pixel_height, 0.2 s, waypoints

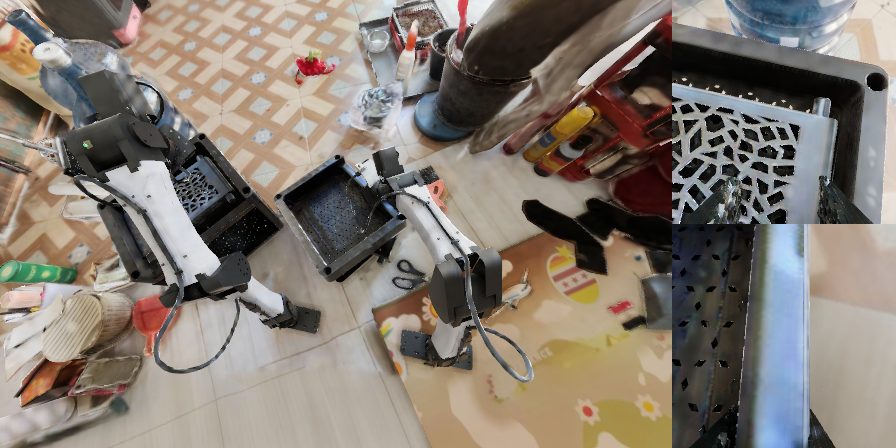R 47 665 347, -30 87 40, 81 2 59, 30. L -427 392 317, -54 72 43, 60 -3 80, 39. Camera 777, -9 94 33, 100 10 0

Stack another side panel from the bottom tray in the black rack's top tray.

R369187150504501500470 L186155386499510500501
